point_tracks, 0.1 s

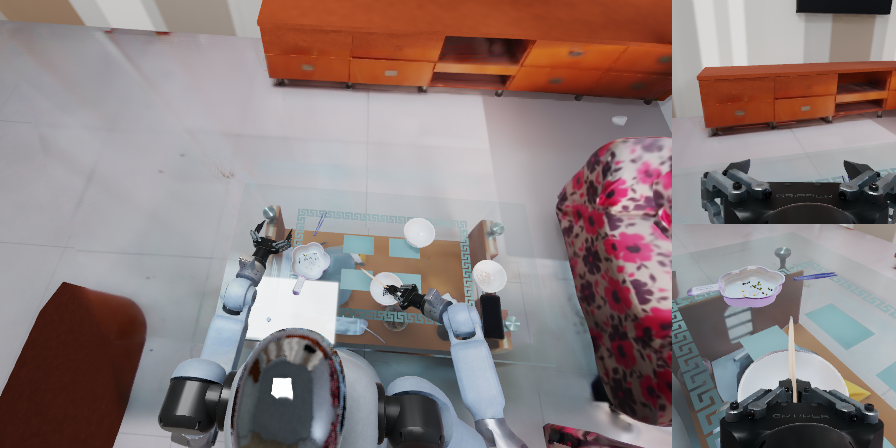R 176 224 1184, -63 -17 76, 61 -71 35, 5. L -201 1 1175, 29 -70 65, 95 29 -12, 101. Camera 1226, 2 -43 -90
0: (413.0, 298.7, 1.094)
1: (383.7, 289.8, 1.180)
2: (387.7, 284.4, 1.189)
10: (264.2, 250.0, 1.097)
11: (294.9, 229.3, 1.168)
12: (262.9, 219.5, 1.182)

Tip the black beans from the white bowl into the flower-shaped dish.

0: (414.0, 289.2, 1.075)
1: (385.0, 280.7, 1.164)
2: (388.0, 276.0, 1.170)
10: (275.8, 255.2, 1.092)
11: (306.5, 238.4, 1.166)
12: (281.3, 226.8, 1.184)
